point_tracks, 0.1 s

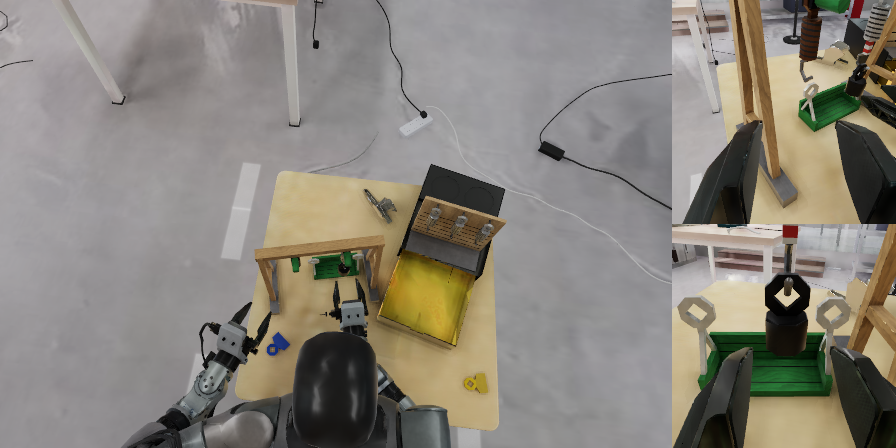R 27 146 1030, -12 -88 46, 99 -10 7, 42. L -164 187 909, 44 -72 53, 89 42 -17, 42. Camera 1073, 2 -42 -91
0: (354.1, 334.2, 0.975)
1: (334.5, 286.0, 1.028)
2: (359.8, 283.1, 1.032)
10: (226.4, 362.2, 0.845)
11: (271.6, 318.4, 0.904)
12: (246.6, 305.2, 0.914)

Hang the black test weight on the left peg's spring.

0: (353.5, 333.8, 0.975)
1: (333.6, 285.6, 1.027)
2: (359.2, 282.6, 1.031)
10: (226.3, 362.8, 0.847)
11: (271.2, 319.1, 0.906)
12: (245.9, 306.0, 0.917)
